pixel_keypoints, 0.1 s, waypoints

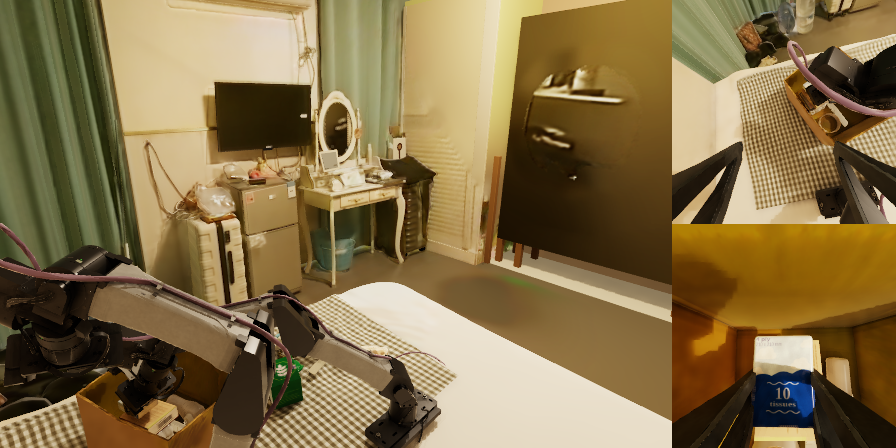R -445 403 917, -48 71 52, 48 -29 83, 45. L -414 218 634, -40 56 73, 86 -3 50, 89. Camera 772, 0 -95 -32

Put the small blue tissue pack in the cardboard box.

R317725500289784492320749507 L232666502279697503192718498
